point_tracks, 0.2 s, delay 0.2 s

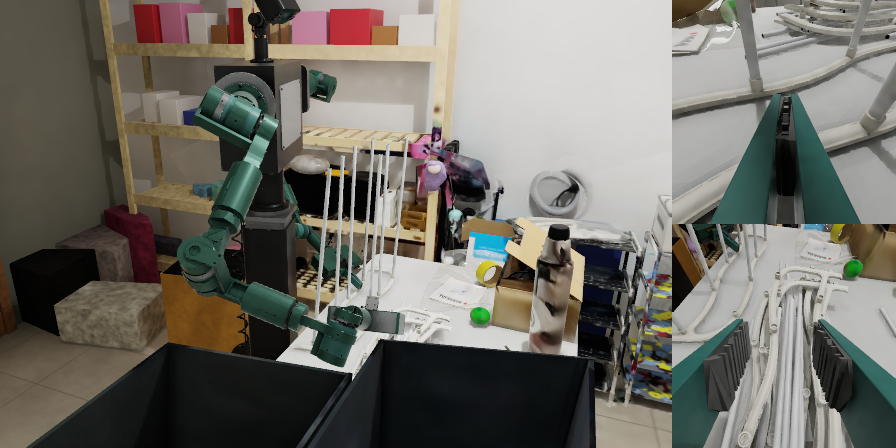R 95 230 1225, 25 22 94, 96 5 -27, 40. L 74 200 1748, 61 58 -54, -75 22 -62, 0. Base. Head -15 58. Camera 821, 0 -94 -34
0: (366.7, 320.6, 1.112)
1: (364.2, 321.7, 1.233)
2: (389.5, 324.3, 1.217)
10: (336.3, 261.9, 1.813)
11: (356.2, 285.0, 1.742)
12: (360.6, 283.2, 1.755)
base: (0.000, 0.000, 0.000)
head: (-0.260, 1.012)

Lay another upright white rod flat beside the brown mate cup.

0: (323.8, 324.1, 1.172)
1: (321.7, 307.4, 1.295)
2: (345.9, 310.8, 1.284)
10: (336.0, 261.9, 1.814)
11: (355.5, 286.0, 1.746)
12: (359.9, 284.2, 1.758)
head: (-0.259, 1.011)
